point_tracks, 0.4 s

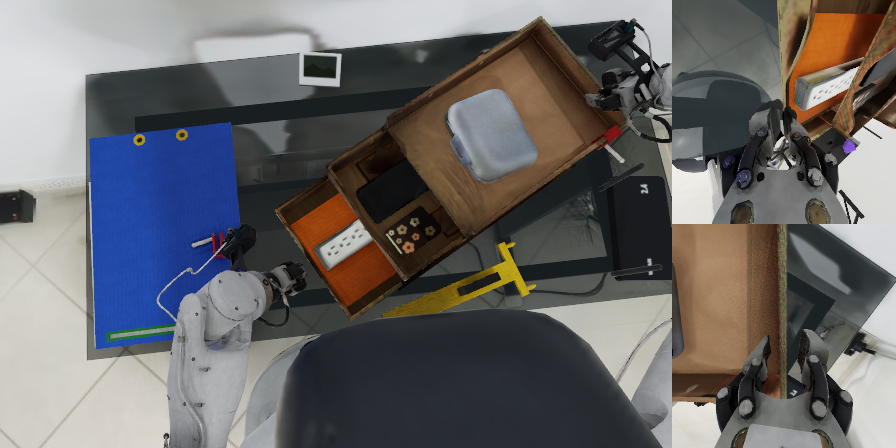R 492 -247 982, -27 -20 94, 82 -56 12, 39. L -68 94 1003, 44 -14 89, 69 -57 -44, 0. Camera 1056, 0 -20 -98
0: (651.7, 89.7, 0.869)
1: (586.0, 101.0, 0.978)
2: (609.7, 84.4, 0.985)
10: (265.4, 288.4, 0.897)
11: (303.9, 270.1, 0.999)
12: (297.0, 275.7, 1.008)

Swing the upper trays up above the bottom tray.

0: (651.8, 89.9, 0.869)
1: (585.7, 101.2, 0.978)
2: (610.1, 84.2, 0.986)
10: (274.9, 284.9, 0.933)
11: (311.2, 267.7, 1.035)
12: (304.5, 273.2, 1.044)
